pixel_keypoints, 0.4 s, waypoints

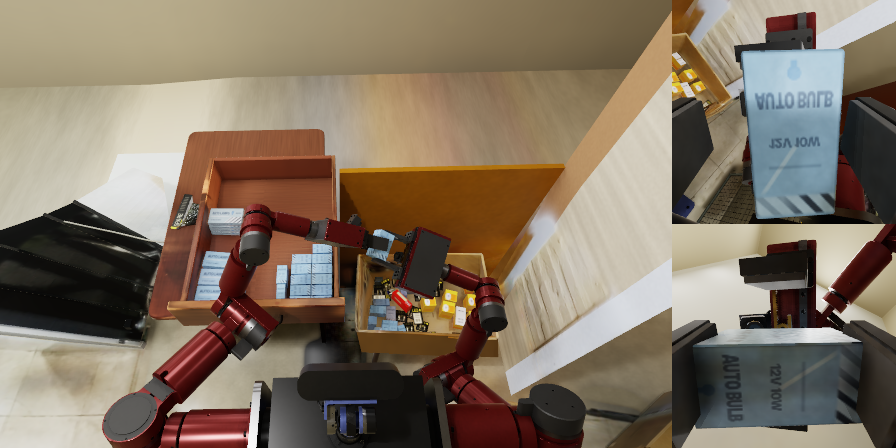R 109 54 937, -92 -36 -13, -33 92 -21, 56. L 89 46 930, 92 22 34, 35 -4 -94, 65. Camera 1184, -1 -55 -84

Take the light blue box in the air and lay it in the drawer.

R592562500551514499541556501 L493513486545530513535529475
